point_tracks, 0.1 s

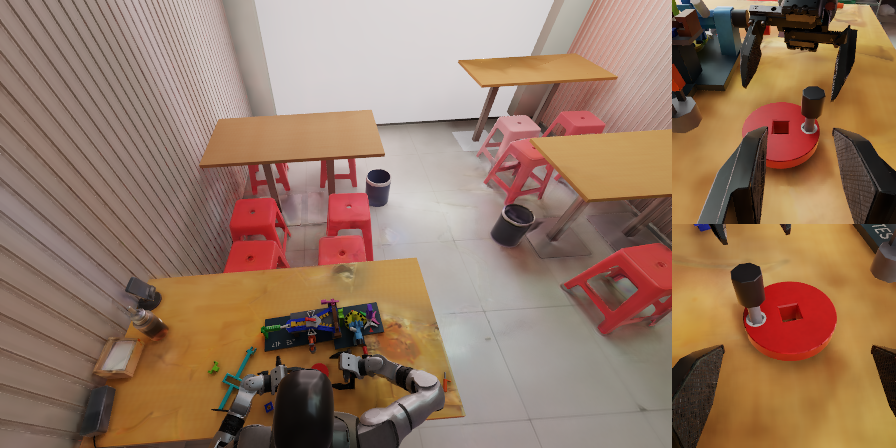R -14 498 970, -89 29 36, 4 -74 68, 81. L -100 498 933, 95 1 32, 21 73 -65, 36. Camera 1085, -3 -67 -74
0: (364.7, 367.9, 0.926)
1: (331.1, 388.6, 0.935)
2: (332.5, 356.0, 1.004)
10: (267.3, 383.7, 0.895)
11: (306.4, 386.9, 0.915)
12: (304.0, 368.4, 0.951)

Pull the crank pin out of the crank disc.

0: (364.3, 368.3, 0.925)
1: (330.7, 389.3, 0.933)
2: (331.9, 356.3, 1.002)
10: (268.2, 385.2, 0.893)
11: (307.5, 389.1, 0.909)
12: (305.3, 370.3, 0.947)
